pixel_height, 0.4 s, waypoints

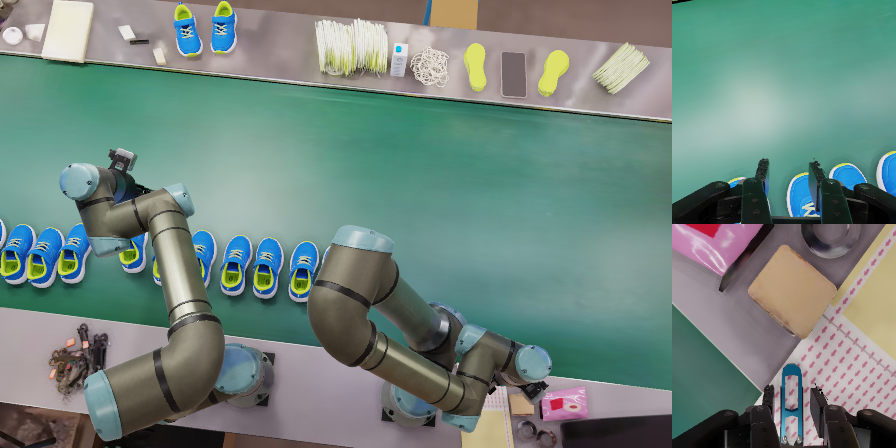R 416 1685 160, 0 100 0, -78 0 -63, 32. L -481 1485 592, 13 94 31, 93 0 -37, 35. Camera 1714, 0 95 32, 100 0 0

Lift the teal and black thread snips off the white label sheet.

R498377022500500500497 L143191229500500500501
